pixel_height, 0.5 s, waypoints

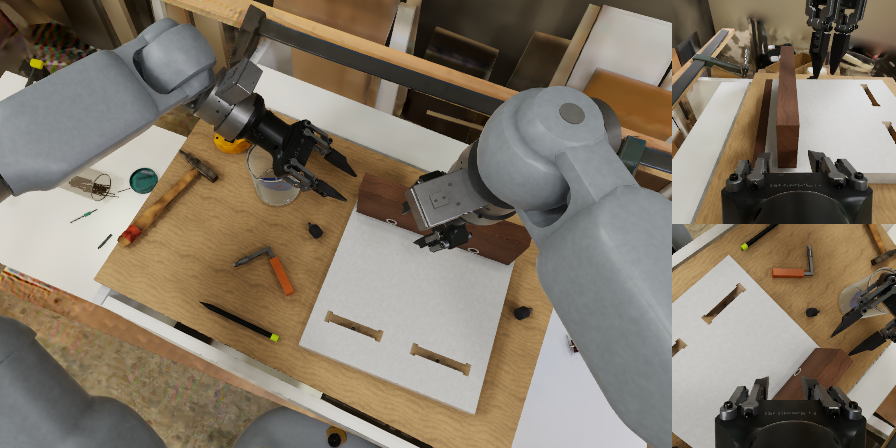R 103 633 247, -22 96 16, -36 -23 90, 39. L 16 685 338, 76 58 -29, -34 -1 -94, 43. Camera 1161, 0 93 37, 100 0 0

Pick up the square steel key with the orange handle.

R367248511520439481499 L346184477500500500501
